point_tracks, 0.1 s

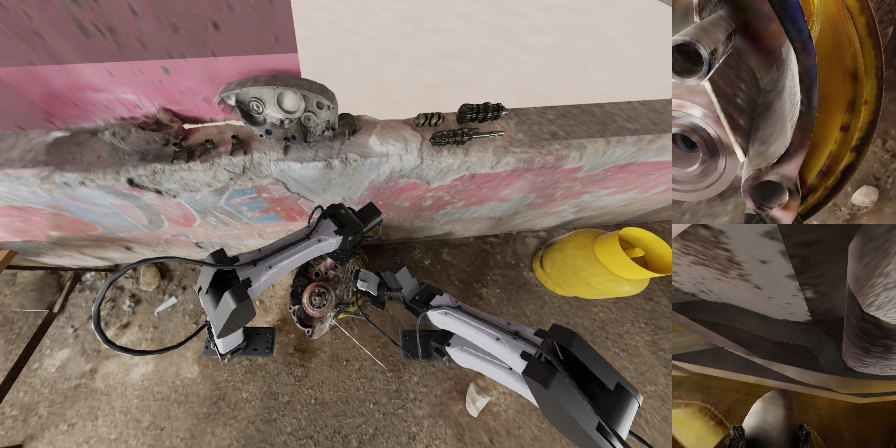R 79 219 680, -64 20 74, 29 -84 47, 19. L 27 97 646, 5 39 92, 63 -72 28, 5. Camera 979, 0 -44 -90
0: (389.6, 290.9, 0.591)
1: (358.3, 295.1, 0.671)
2: (361.0, 283.6, 0.689)
10: (344.3, 242.7, 0.536)
11: (347.0, 251.4, 0.649)
12: (342.2, 257.3, 0.642)

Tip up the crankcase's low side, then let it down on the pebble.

0: (388.0, 291.8, 0.599)
1: (357.0, 294.3, 0.680)
2: (359.6, 284.1, 0.696)
10: (344.4, 243.0, 0.552)
11: (345.8, 251.8, 0.666)
12: (342.0, 256.4, 0.660)
